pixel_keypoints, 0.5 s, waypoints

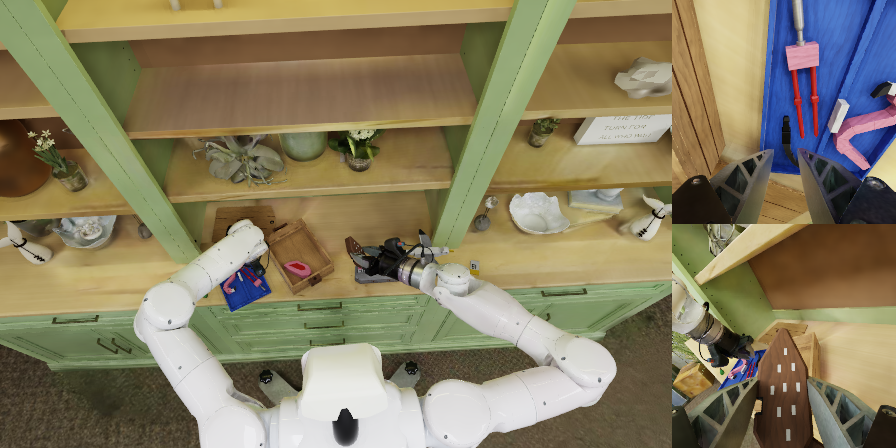R 67 89 1178, -77 -25 59, 64 -33 69, 40. L -299 124 1362, -18 27 94, -81 51 -30, 20. Camera 1265, -2 -54 -84

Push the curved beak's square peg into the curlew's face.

R557564500520547512525543488 L412548537409562534416555532
